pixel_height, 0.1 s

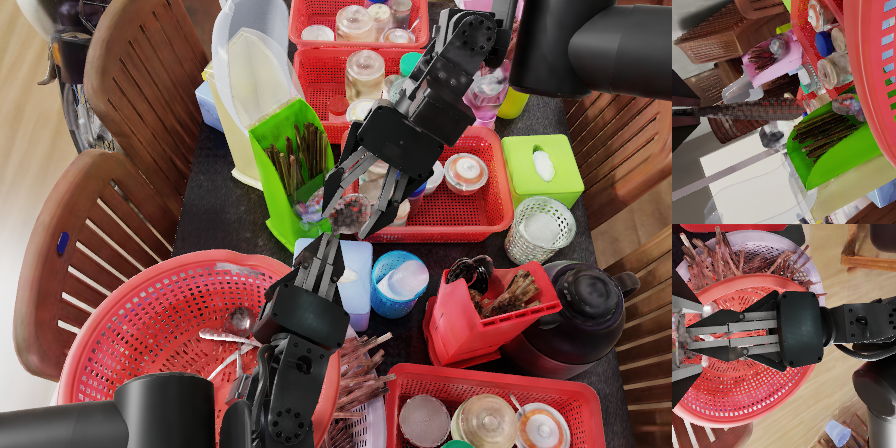R 14 483 276, -52 67 -53, -85 -35 38, 38. L -14 526 254, 22 21 95, -87 -41 29, 7. Camera 880, 0 88 48, 100 0 0

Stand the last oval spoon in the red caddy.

R348215397500500500488 L324250355500501500520
